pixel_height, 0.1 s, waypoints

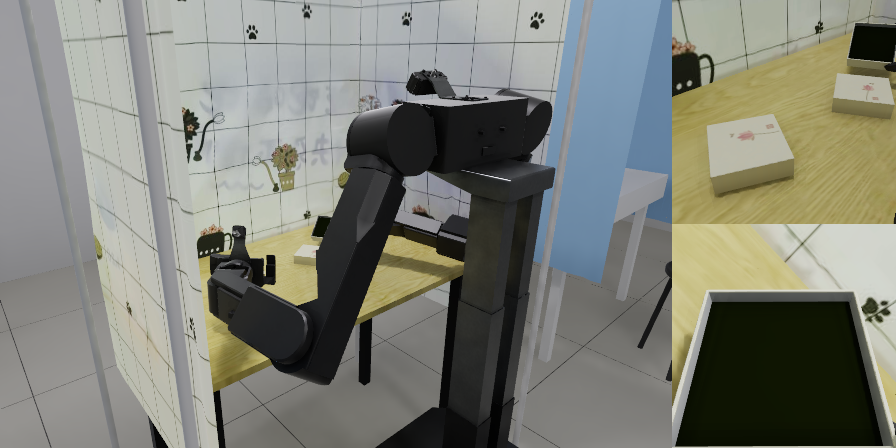R 8 537 1413, -72 38 58, 27 -62 74, 83. L -207 472 1025, 3 17 98, 100 0 -4, 99. Camera 598, 0 34 94, 100 0 0

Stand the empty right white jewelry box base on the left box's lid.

R340227071513497494497 L249262127499500500500
